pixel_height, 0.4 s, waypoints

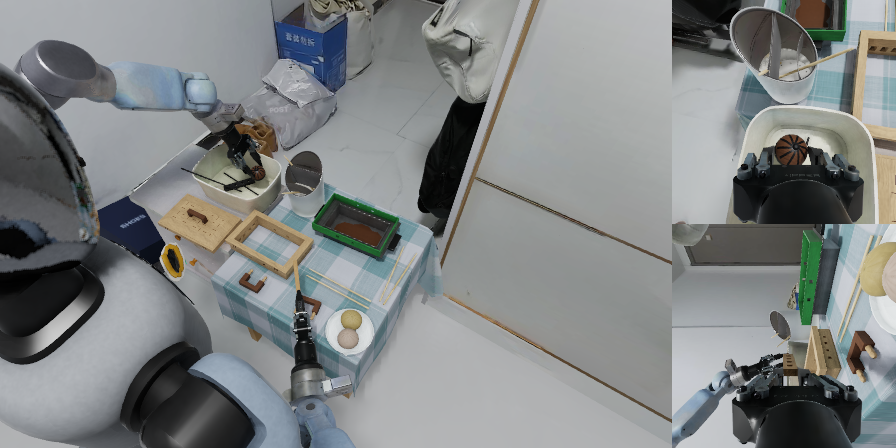R -92 884 484, -15 0 99, 0 100 0, 20. L -247 889 921, 37 93 -1, -35 14 -93, 47. Camera 1001, 0 78 62, 100 0 0

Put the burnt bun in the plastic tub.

R299296117500500500480 L258176087501501501454
